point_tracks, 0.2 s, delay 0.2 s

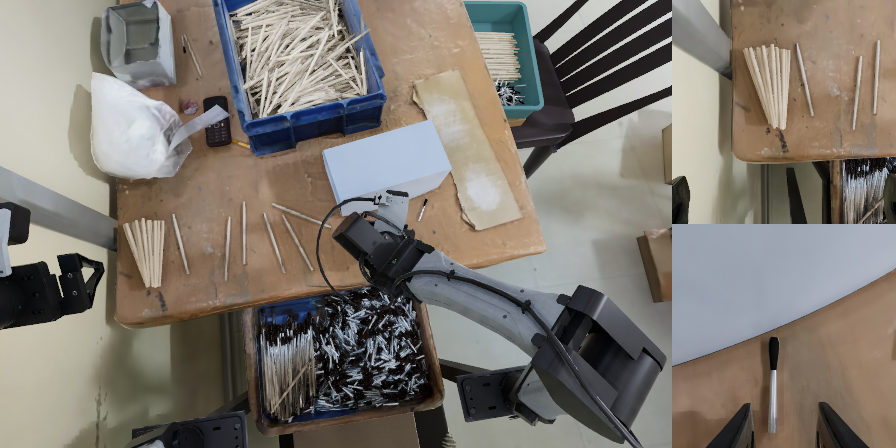R 100 8 756, 10 -35 93, 99 11 -6, 32. L -360 66 467, -5 -16 99, 99 -15 3, 98. Camera 760, 0 -29 -96
0: (385.8, 252.1, 0.644)
1: (371.6, 226.5, 0.757)
2: (396.5, 229.2, 0.754)
10: (-32.6, 313.0, 0.349)
11: (101.9, 268.3, 0.469)
12: (8.8, 282.4, 0.466)

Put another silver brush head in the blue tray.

0: (385.1, 246.3, 0.645)
1: (369.9, 220.9, 0.758)
2: (395.1, 223.5, 0.756)
10: (-32.8, 313.0, 0.349)
11: (101.7, 268.3, 0.469)
12: (8.6, 282.4, 0.465)
